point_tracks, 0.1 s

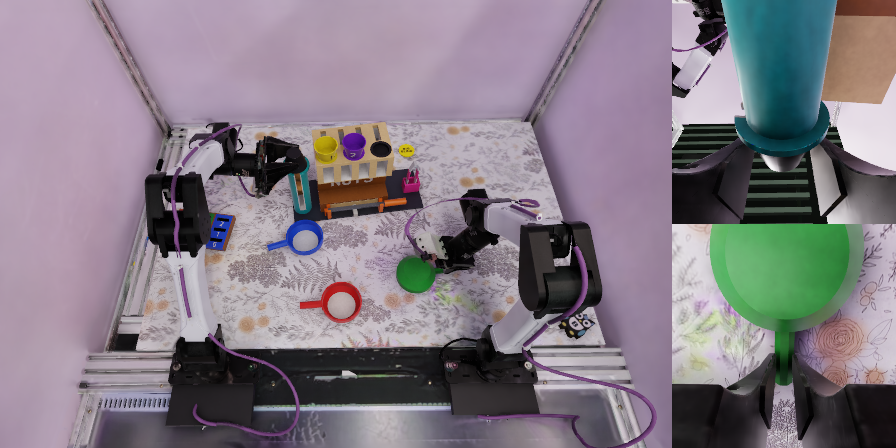R 275 111 1024, -44 52 73, -18 -85 50, 16. L -101 -155 962, 99 4 11, -2 -87 50, 47. Camera 967, -2 -50 -86
0: (477.9, 244.7, 0.937)
1: (447.0, 274.2, 1.015)
2: (442.5, 261.4, 1.033)
10: (241.9, 155.5, 0.948)
11: (293.9, 147.8, 0.978)
12: (292.9, 169.9, 0.945)

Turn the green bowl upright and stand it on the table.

0: (477.7, 243.7, 0.937)
1: (445.8, 270.2, 1.020)
2: (443.3, 263.0, 1.030)
10: (239.0, 148.9, 0.921)
11: (292.4, 143.4, 0.949)
12: (291.5, 162.5, 0.922)
